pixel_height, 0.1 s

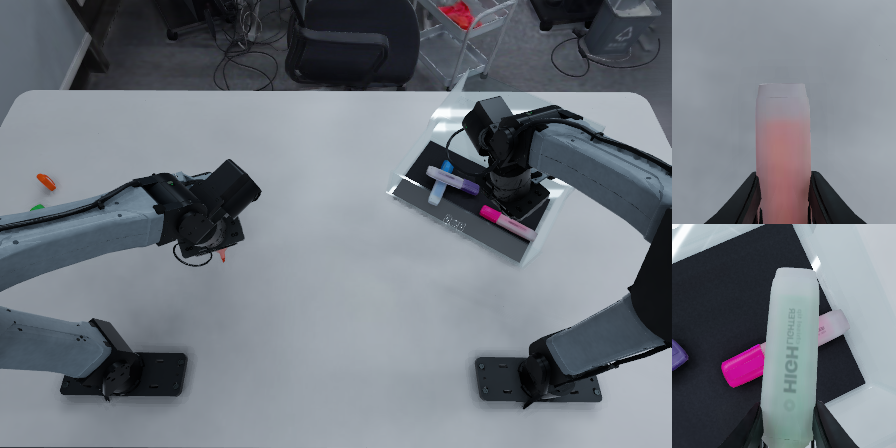R 324 620 378, 41 90 16, 54 -9 -84, 24. L -220 654 331, -14 91 38, 94 0 35, 24. Camera 733, 0 88 47, 100 0 0

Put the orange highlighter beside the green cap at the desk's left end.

R499197135508497506484 L199236079500499501486
